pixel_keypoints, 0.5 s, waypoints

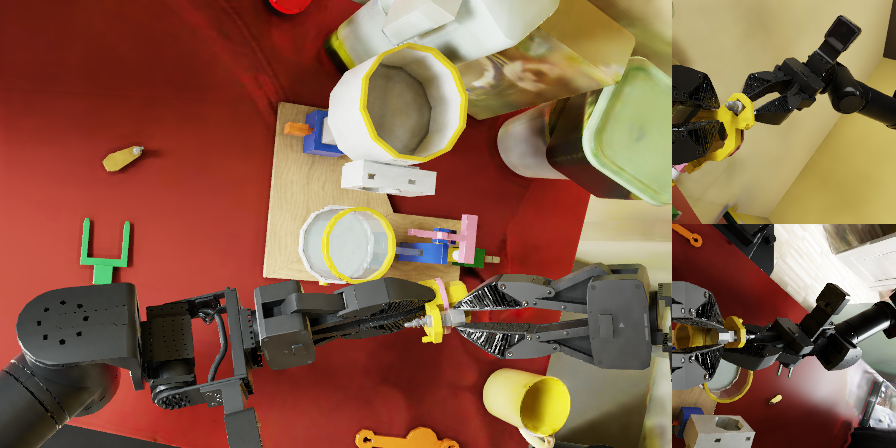R 125 88 701, -90 6 44, -14 -98 -15, 16. L 86 74 725, 98 -18 5, 6 56 83, 10. Camera 868, 37 -1 -93

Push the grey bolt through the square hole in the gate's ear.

R755637498625653496623624500 L467647500586620494587605506
